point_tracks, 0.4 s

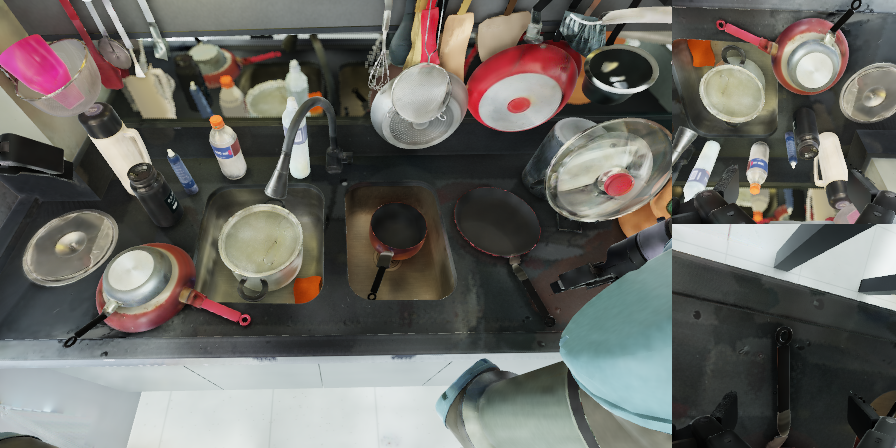R 468 125 703, -26 47 84, -94 6 -32, 88. L -373 -63 431, -1 8 100, -100 3 -1, 88. Camera 922, 0 -55 -83
0: (626.8, 264.1, 0.602)
1: (588.4, 283.5, 0.720)
2: (549.3, 289.6, 0.686)
10: (-82.8, 143.0, 0.311)
11: (-11.5, 174.1, 0.430)
12: (76.8, 171.9, 0.431)

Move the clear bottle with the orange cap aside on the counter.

0: (620.8, 266.5, 0.615)
1: (584.5, 287.3, 0.731)
2: (546.4, 293.6, 0.695)
10: (-79.0, 140.3, 0.313)
11: (-9.0, 172.0, 0.432)
12: (78.8, 169.8, 0.433)
